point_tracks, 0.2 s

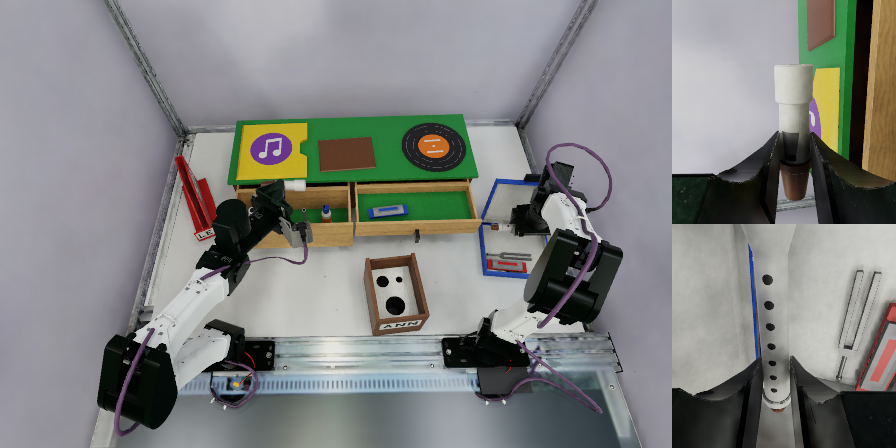R 482 9 1000, 30 24 92, -5 97 -24, 20. L -128 -84 885, 59 -61 52, 1 65 76, 23. Camera 956, -2 -50 -87
0: (523.8, 215.5, 0.889)
1: (516.1, 220.0, 1.004)
2: (517.0, 234.7, 0.995)
10: (245.5, 219.1, 0.822)
11: (282.9, 194.9, 0.901)
12: (280.8, 181.6, 0.868)

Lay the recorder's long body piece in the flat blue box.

0: (523.8, 215.0, 0.889)
1: (516.1, 221.5, 1.003)
2: (516.7, 231.8, 0.997)
10: (245.3, 219.0, 0.818)
11: (283.1, 192.4, 0.891)
12: (281.3, 182.7, 0.866)
